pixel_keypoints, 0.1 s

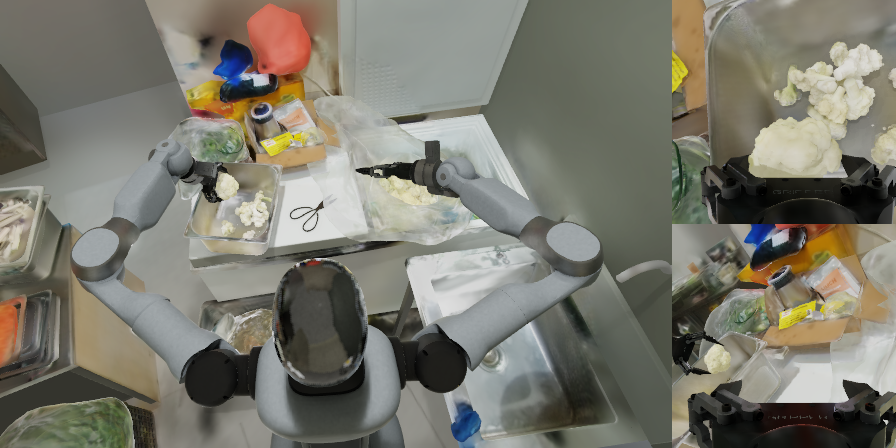R 92 -174 1214, -77 -15 62, 64 -20 74, 102. L -381 -127 1347, 23 16 96, -14 98 -13, 92. Camera 1185, -2 -55 -83

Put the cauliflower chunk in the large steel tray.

R563421500517420498541414503 L377443529392471528396442525
